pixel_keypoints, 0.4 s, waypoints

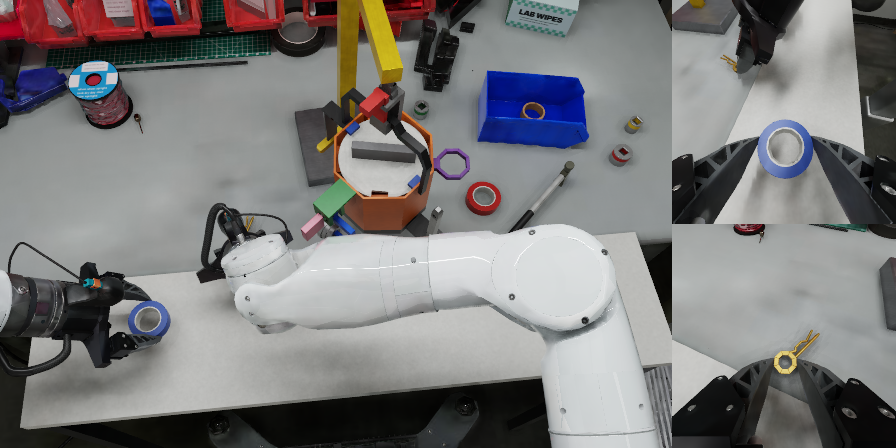R -159 34 953, -27 -11 96, 89 -40 21, 24. L -276 143 871, 56 19 81, 33 85 -42, 58. Camera 899, 0 -44 -90

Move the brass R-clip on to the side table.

R413550516398535516410528511 L242636500318661510313626490
